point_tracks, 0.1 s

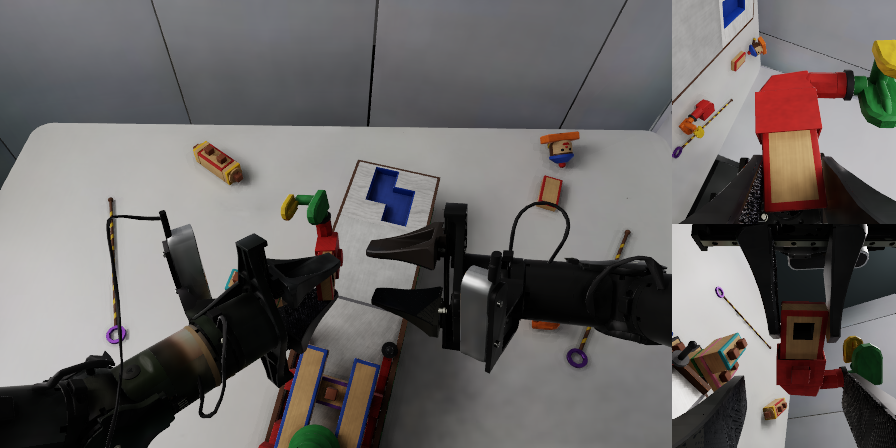R 48 52 500, -95 -7 30, -10 -86 -51, 55. L -12 57 491, 74 -40 55, -9 -86 -50, 31. Camera 665, 0 -58 -81
0: (507.6, 287.9, 0.464)
1: (384.8, 303.9, 0.519)
2: (381.2, 244.4, 0.481)
10: (219.5, 344.3, 0.425)
11: (320.8, 259.6, 0.478)
12: (326.2, 300.5, 0.503)

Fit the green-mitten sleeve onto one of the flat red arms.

0: (511.0, 284.8, 0.465)
1: (388.3, 297.6, 0.522)
2: (386.0, 238.1, 0.484)
10: (219.6, 344.4, 0.425)
11: (321.6, 265.0, 0.481)
12: (325.6, 295.5, 0.500)
